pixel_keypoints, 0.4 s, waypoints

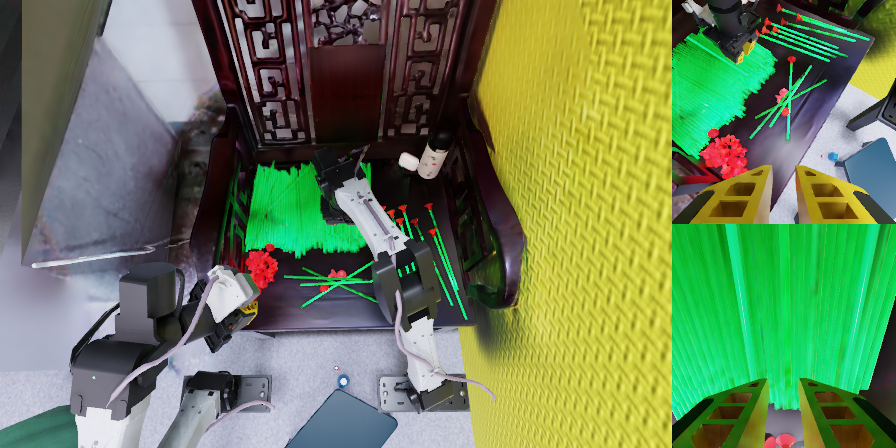R 15 -12 910, 2 31 95, 100 0 -2, 18. L -155 137 620, 59 -11 80, 58 75 -33, 13. Camera 906, -2 -36 -93

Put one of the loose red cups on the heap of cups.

R507492444499516451512517451 L351647499417623501410605499
